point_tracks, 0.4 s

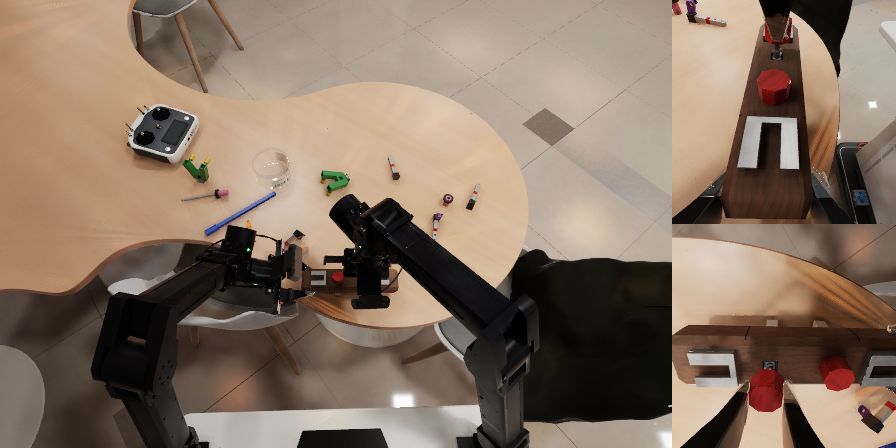R 60 106 825, -3 46 89, -100 -3 -1, 22. L -64 133 875, 87 23 43, 1 88 -48, 52. Camera 877, -1 -48 -88
0: (369.3, 250.7, 0.718)
1: (373.2, 272.8, 0.825)
2: (353.9, 272.1, 0.825)
10: (258.6, 272.5, 0.823)
11: (308.0, 296.5, 0.858)
12: (308.8, 266.9, 0.892)

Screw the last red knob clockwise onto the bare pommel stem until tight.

0: (369.1, 252.7, 0.728)
1: (370.8, 274.1, 0.835)
2: (356.2, 273.6, 0.835)
10: (258.6, 272.4, 0.823)
11: (308.1, 294.2, 0.860)
12: (308.8, 269.1, 0.889)
